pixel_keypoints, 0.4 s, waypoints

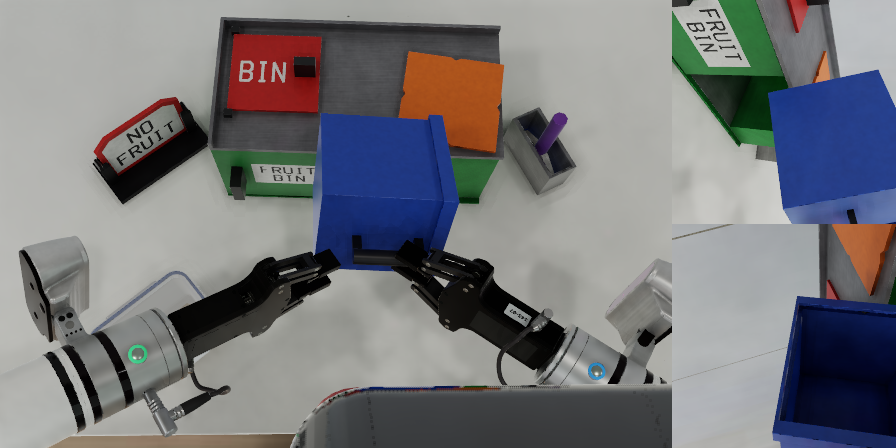R 63 32 598, -82 -53 22, -10 52 85, 14. L -17 42 589, 78 -34 52, 28 -56 -78, 24. Camera 791, 0 -32 -95

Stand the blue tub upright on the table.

R746671500611578538612588520 L324555554441509609412527588
